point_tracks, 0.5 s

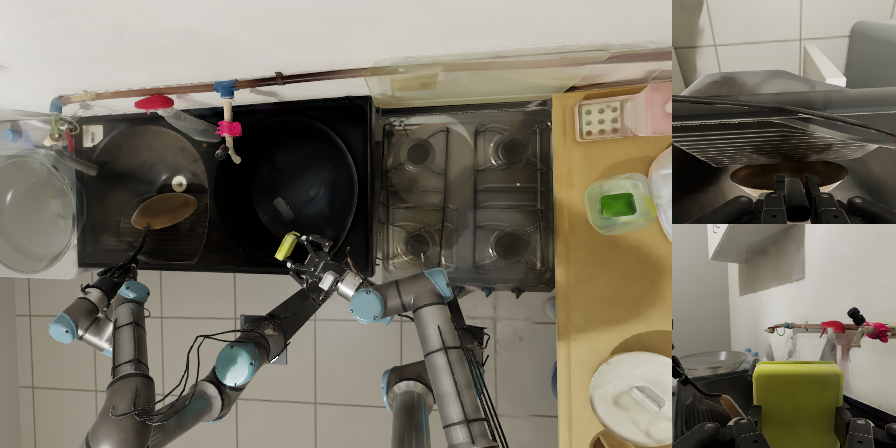R -122 60 1114, -83 -50 26, 48 -87 -13, 59. L -673 128 1387, 19 -51 84, -98 -4 19, 20. Camera 1320, -20 5 -98
0: (327.1, 270.5, 1.082)
1: (282.9, 259.4, 1.119)
2: (296.7, 233.8, 1.108)
10: (108.1, 286.0, 1.286)
11: (126.0, 262.4, 1.391)
12: (136.8, 263.1, 1.383)

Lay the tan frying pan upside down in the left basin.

0: (327.1, 270.4, 1.082)
1: (286.4, 253.0, 1.116)
2: (293.2, 240.2, 1.111)
10: (113.1, 283.6, 1.327)
11: (133.5, 260.9, 1.429)
12: (138.7, 261.6, 1.425)
